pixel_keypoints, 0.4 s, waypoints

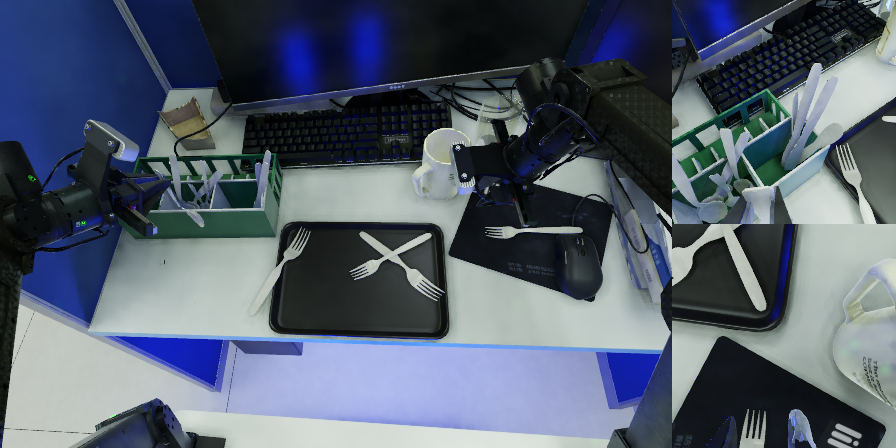R 232 -46 687, -30 42 85, -9 -91 41, 24. L -248 -58 611, 57 -35 74, 78 50 -36, 9. Camera 723, -9 -49 -87

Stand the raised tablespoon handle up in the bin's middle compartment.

R719410528683494526676455531 L233413503319394523309385516
